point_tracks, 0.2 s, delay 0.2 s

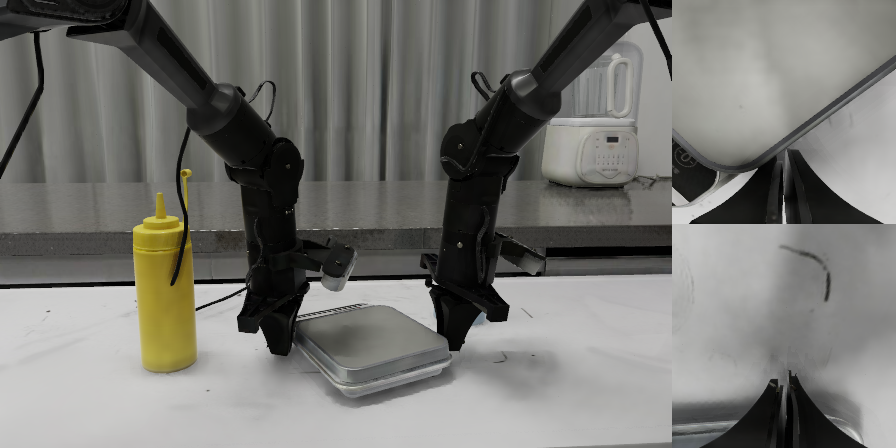R 136 137 622, -9 96 26, 32 28 -91, 0. L -68 143 630, 4 94 33, -27 33 -90, 0. Camera 291, 0 -98 -21
0: (467.1, 243.7, 0.590)
1: (446.8, 336.2, 0.631)
2: (455.6, 344.3, 0.613)
10: (271.1, 251.0, 0.590)
11: (276.1, 348.2, 0.621)
12: (282.3, 339.3, 0.639)

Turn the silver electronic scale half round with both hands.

0: (463.2, 253.7, 0.566)
1: (437.7, 349.1, 0.605)
2: (444.0, 358.0, 0.586)
10: (277.8, 246.4, 0.608)
11: (286.3, 339.5, 0.642)
12: (294.1, 330.8, 0.659)
